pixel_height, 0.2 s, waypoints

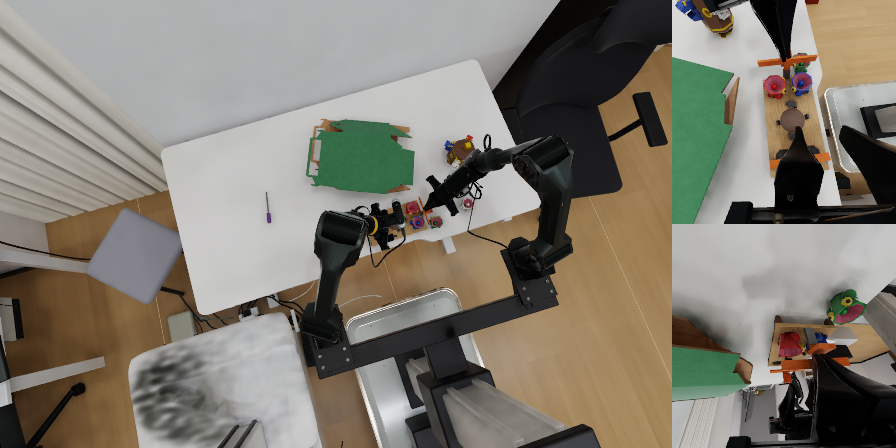R 304 1166 300, -45 82 -34, 50 -9 -86, 0. L 180 1152 231, 58 81 12, 20 -1 -98, 47. Camera 1255, 0 98 21, 100 0 0

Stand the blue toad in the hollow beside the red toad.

R425209093506500478500 L391228103500500500499
